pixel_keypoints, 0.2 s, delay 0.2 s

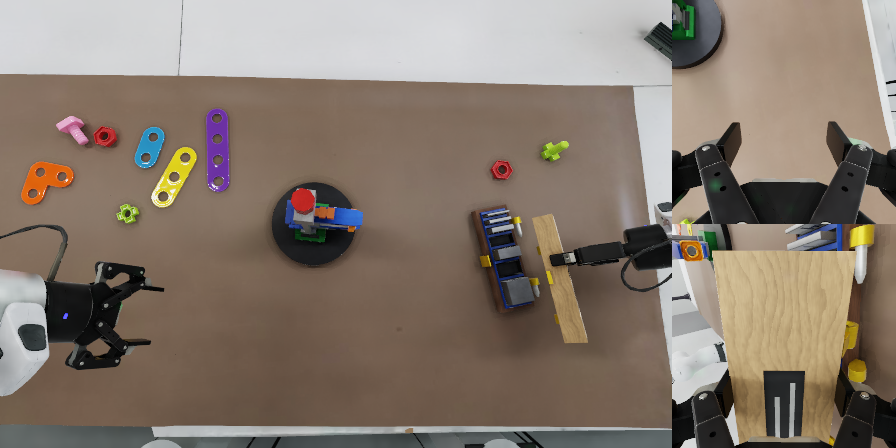R 424 73 649, -80 23 55, 59 13 80, 75. L -296 147 539, 41 27 87, -15 96 -23, 79. Camera 765, 2 -16 -99

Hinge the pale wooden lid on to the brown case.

R785531554712551564711549516 L237631500310685499326588501
